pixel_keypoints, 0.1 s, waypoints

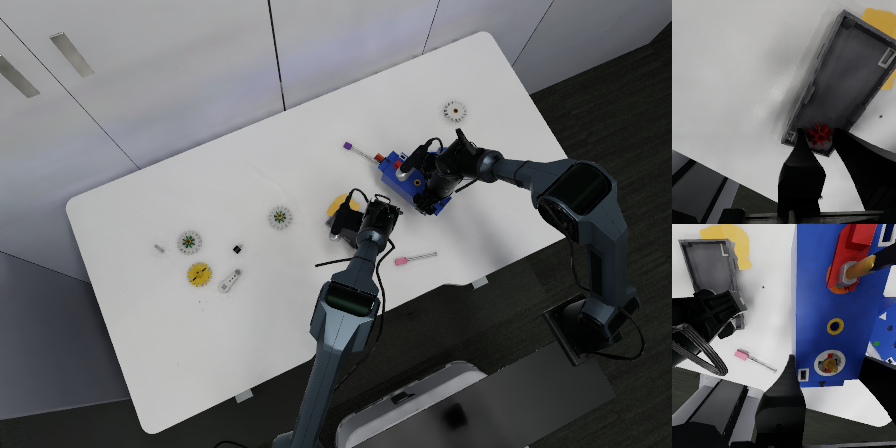R 221 -64 1188, -2 26 96, 65 -73 21, 70. L 82 41 1242, -2 26 97, 34 -91 25, 38. Camera 1229, 2 -26 -96

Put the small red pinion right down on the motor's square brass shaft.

R608431500586475502606440499 L539506497537510497530539498
